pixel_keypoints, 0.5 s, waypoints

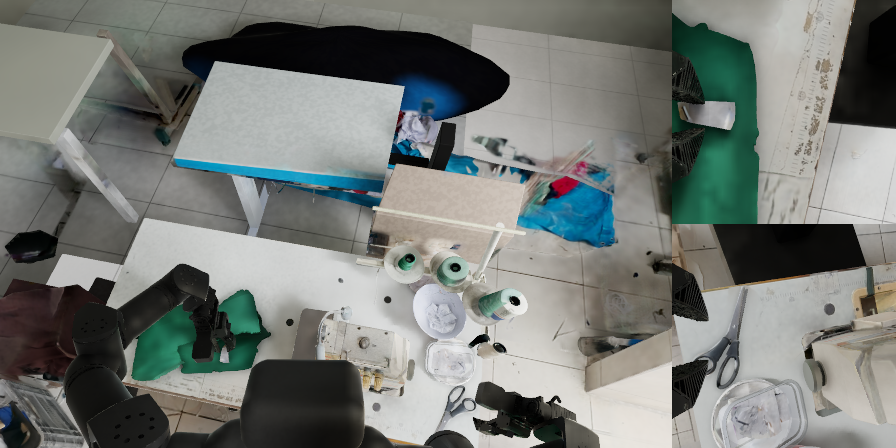R 354 464 1097, -29 33 90, 38 -82 42, 36. L -337 374 1325, 2 68 74, -100 6 -2, 22. Camera 1401, 0 -46 -89

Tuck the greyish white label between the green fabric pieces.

R672783500639794501644764499 L381654515383687510394686510
